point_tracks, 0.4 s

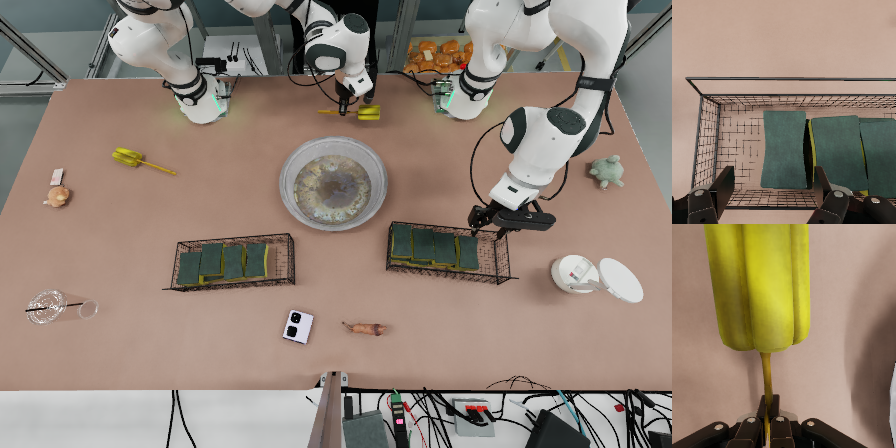R 26 -427 1068, -6 29 96, -15 94 -29, 6. L 423 29 790, -3 64 77, -99 -11 5, 68. Camera 931, -1 -34 -94
0: (345.7, 88.5, 0.953)
1: (343.2, 109.3, 1.072)
2: (342.3, 114.9, 1.064)
10: (507.2, 205.1, 0.698)
11: (470.0, 232.7, 0.793)
12: (502.0, 236.1, 0.788)

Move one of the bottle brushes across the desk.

0: (345.8, 88.4, 0.957)
1: (343.6, 111.0, 1.073)
2: (342.9, 115.1, 1.067)
10: (507.4, 205.2, 0.698)
11: (470.2, 232.8, 0.792)
12: (502.0, 236.2, 0.788)
